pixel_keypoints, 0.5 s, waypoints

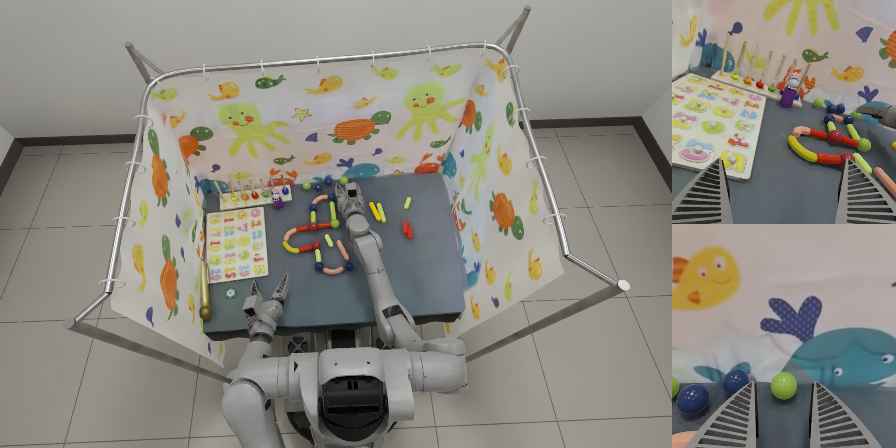R 40 -162 1497, -12 -58 80, 99 -12 6, 54. L -225 191 1265, 0 -63 77, 93 -28 -23, 119. Camera 1296, -1 -48 -88

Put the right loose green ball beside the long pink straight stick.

R512453527498436527517433528
